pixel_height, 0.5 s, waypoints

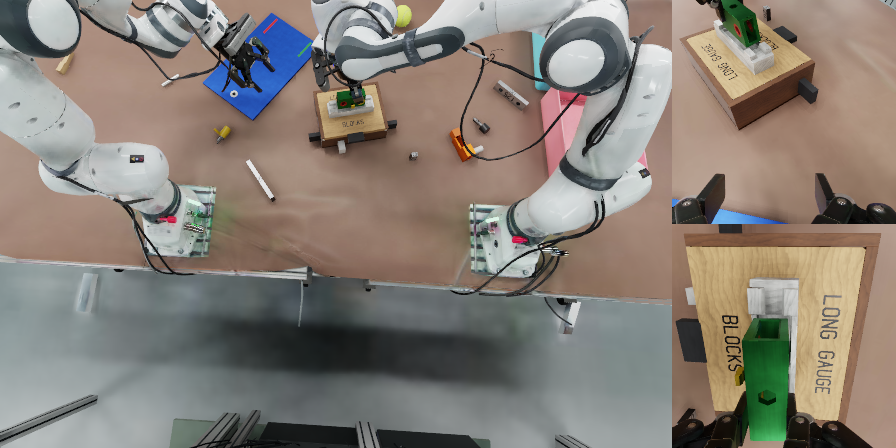R 73 898 597, 26 96 -5, -17 10 98, 29. L -212 909 653, 61 73 -31, -45 0 -89, 73. Camera 1035, 0 98 22, 100 0 0

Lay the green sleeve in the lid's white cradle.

R359097128500500500471 L266081126500500500501
